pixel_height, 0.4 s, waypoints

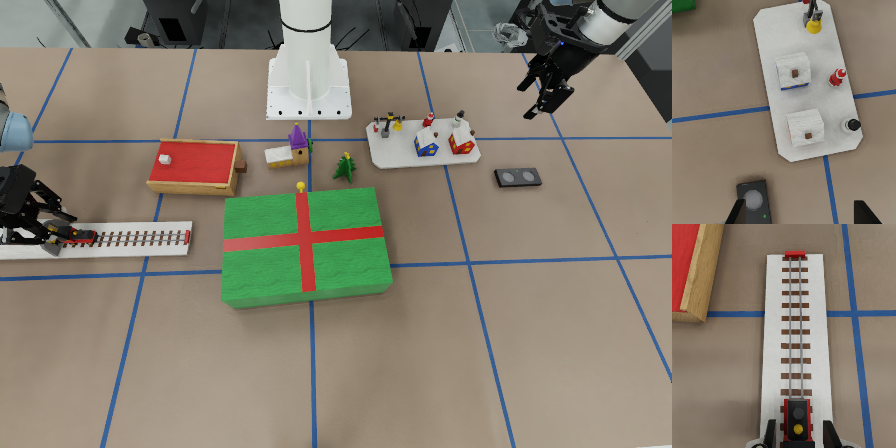R -567 626 264, 26 97 1, 4 0 -100, 43. L 473 501 555, -14 99 1, 9 0 100, 88. Camera 707, 4 91 42, 100 -5 0

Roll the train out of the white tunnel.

R082234047500500500501 L523104205500500500500
